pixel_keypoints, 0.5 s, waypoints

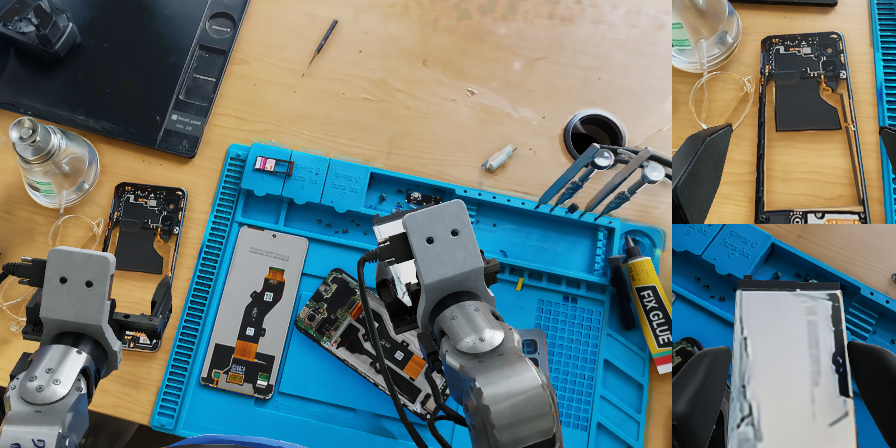R 77 29 679, -20 -44 88, 95 -29 7, 63. L -202 50 685, 6 -54 84, 99 15 2, 82. Camera 721, 0 -29 -96

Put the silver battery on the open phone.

R614788495514700485581638494 L250720505344597508234577503
